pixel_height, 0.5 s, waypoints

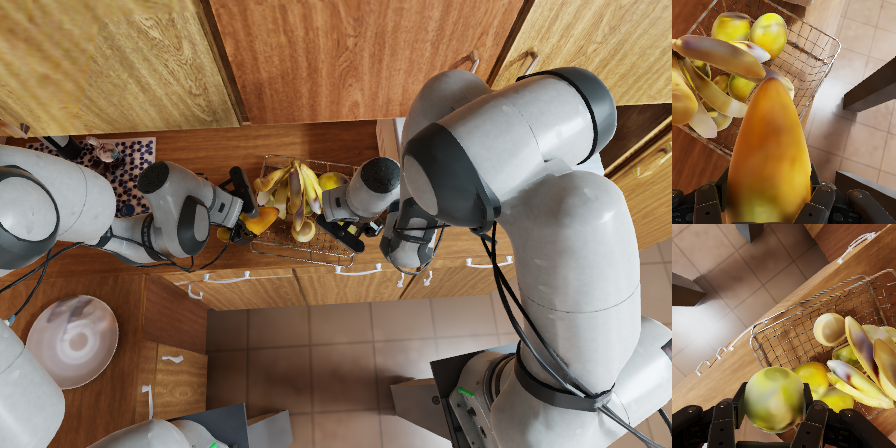R 34 1048 385, -13 99 10, -80 -17 57, 52. L -221 1062 386, 32 94 8, 37 -4 -93, 66. Camera 1306, 0 94 34, 100 0 0

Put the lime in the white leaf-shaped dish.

R421207378509488454460 L250225244500500500499
